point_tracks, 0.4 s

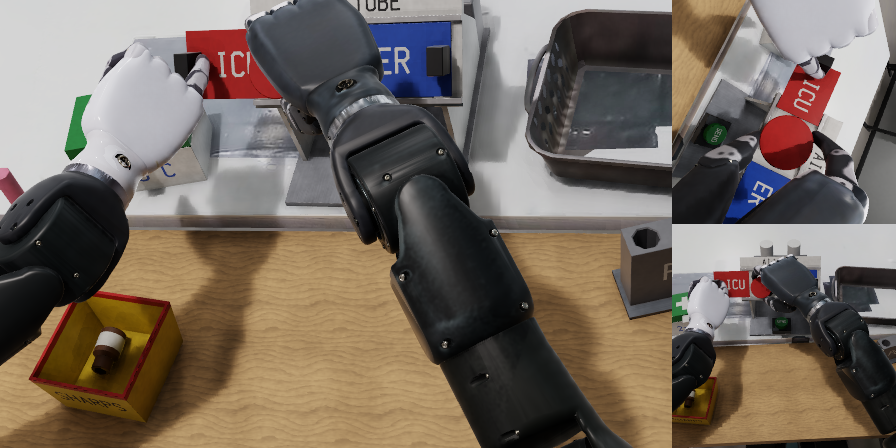R -49 -121 787, -19 1 98, -44 -89 -7, 42, tips 8 88 167, 8 148 177, -5 102 119, -25 104 120, -43 106 119. L -161 -105 878, -27 -25 93, 66 -75 -1, 89, tips -18 70 167, -19 172 172, -2 100 118, 18 103 120, 36 106 119. Camera 693, -22 -61 -76
0: (296.5, 46.0, 0.669)
1: (292.0, 109.3, 0.789)
2: (257.7, 39.6, 0.785)
3: (0.008, 0.088, 0.167)
4: (0.008, 0.148, 0.177)
5: (-0.005, 0.102, 0.119)
6: (-0.025, 0.104, 0.120)
7: (-0.043, 0.106, 0.119)
10: (171.3, 129.5, 0.766)
11: (196.7, 62.5, 0.877)
12: (116.9, 153.0, 0.879)
13: (-0.018, 0.070, 0.167)
14: (-0.019, 0.172, 0.172)
15: (-0.002, 0.100, 0.118)
16: (0.018, 0.103, 0.120)
17: (0.036, 0.106, 0.119)

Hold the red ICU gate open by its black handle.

0: (302.9, 45.2, 0.681)
1: (286.5, 85.2, 0.799)
2: (275.6, 63.1, 0.798)
10: (171.4, 129.5, 0.766)
11: (198.2, 60.8, 0.877)
12: (115.6, 154.6, 0.879)
13: (-0.018, 0.071, 0.167)
